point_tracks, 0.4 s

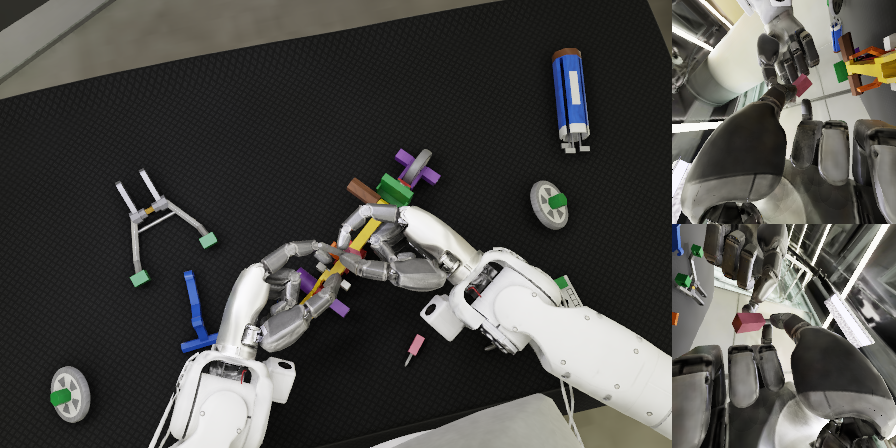R 7 32 770, -98 19 -9, 21 85 -49, 4, tips -37 -91 190, -36 -101 191, -20 -77 100, 0 -78 94, 18 -84 82. L -6 54 797, 92 -37 17, -40 -80 44, 16, tips -41 83 192, -40 107 191, -22 77 101, -3 78 96, 16 84 85. Camera 940, 0 -26 -97
0: (439.1, 232.1, 0.781)
1: (339.9, 242.5, 0.776)
2: (344.0, 259.6, 0.765)
3: (-0.037, -0.091, 0.190)
4: (-0.036, -0.101, 0.191)
5: (-0.020, -0.077, 0.100)
6: (0.000, -0.078, 0.094)
7: (0.018, -0.084, 0.082)
10: (239.2, 306.0, 0.776)
11: (325.1, 256.1, 0.805)
12: (336.8, 280.7, 0.788)
13: (-0.041, 0.083, 0.192)
14: (-0.040, 0.107, 0.191)
15: (-0.022, 0.077, 0.101)
16: (-0.003, 0.078, 0.096)
17: (0.016, 0.084, 0.085)

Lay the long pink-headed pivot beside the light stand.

0: (439.2, 231.9, 0.781)
1: (340.3, 243.5, 0.775)
2: (343.8, 258.1, 0.765)
3: (-0.037, -0.090, 0.190)
10: (241.5, 304.7, 0.777)
11: (325.0, 250.4, 0.808)
12: (341.2, 284.1, 0.786)
13: (-0.043, 0.080, 0.193)
14: (-0.041, 0.111, 0.193)
